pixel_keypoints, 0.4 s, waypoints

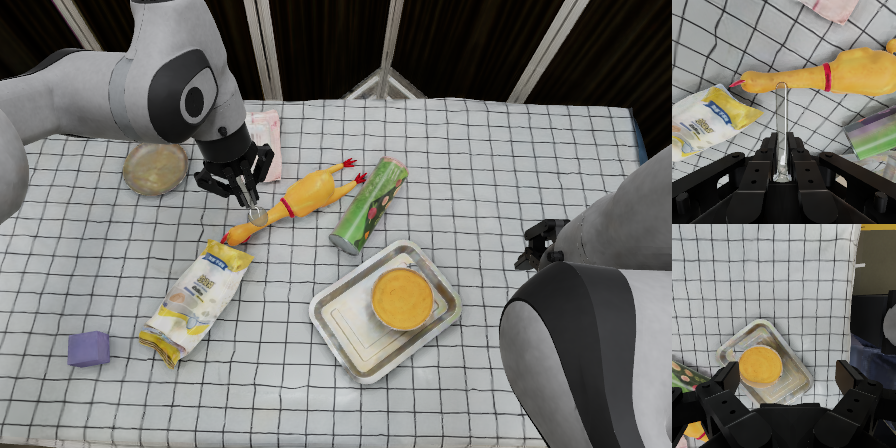R 230 94 525, -1 39 92, -2 92 -39, 85. L -148 -47 736, 12 62 77, 89 -42 20, 9. Camera 830, 2 -38 -93

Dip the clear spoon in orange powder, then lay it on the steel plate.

L302327553336386570323393572
